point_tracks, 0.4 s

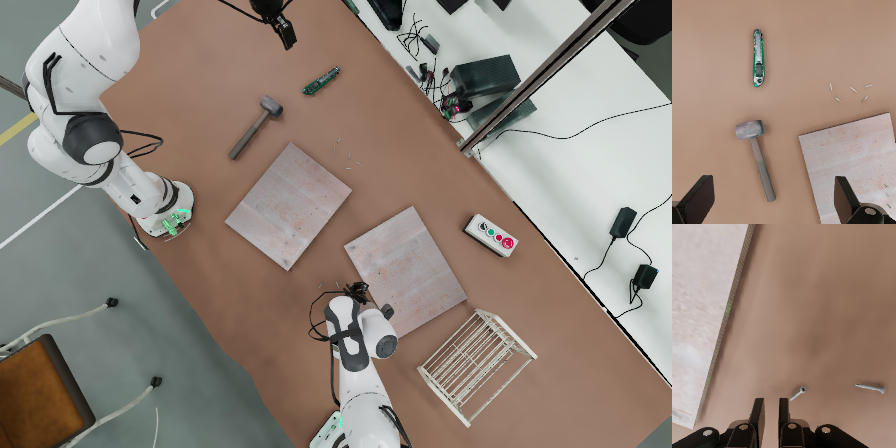R 41 229 1283, -26 -27 93, -59 80 6, 15. L -145 -472 907, 5 13 99, 60 79 -13, 88. Camera 1357, 0 -11 -99
0: (358.4, 304.9, 1.171)
1: (350.6, 284.9, 1.282)
2: (344.7, 292.7, 1.284)
10: (266.9, -0.7, 0.788)
11: (290.8, 50.8, 0.900)
12: (265.6, 19.8, 0.914)

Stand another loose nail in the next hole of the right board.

0: (345.8, 305.9, 1.186)
1: (344.7, 286.9, 1.300)
2: (335.5, 290.8, 1.299)
